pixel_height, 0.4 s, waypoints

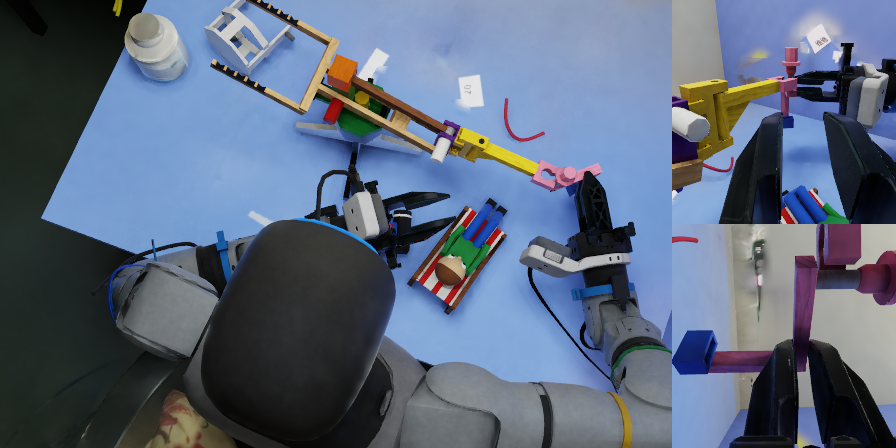R 297 869 245, -12 -1 99, 3 -100 -1, 8. L 122 845 206, 96 -17 23, 24 0 -97, 22. Camera 1008, 0 98 22, 100 0 0

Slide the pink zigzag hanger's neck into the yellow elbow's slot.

R582179140499500499492 L444209164500500500499
